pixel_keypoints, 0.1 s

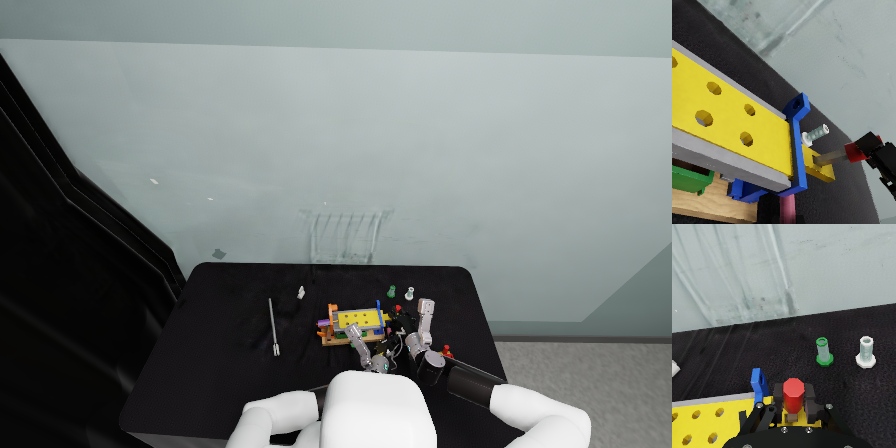R 217 304 1174, -20 -43 88, 95 11 28, 18. L 190 406 1196, 34 -28 90, 73 -53 -44, 14. Camera 1197, 3 -70 -71

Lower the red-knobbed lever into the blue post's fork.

R575666500558628502564629498 L545700501554666504550669498
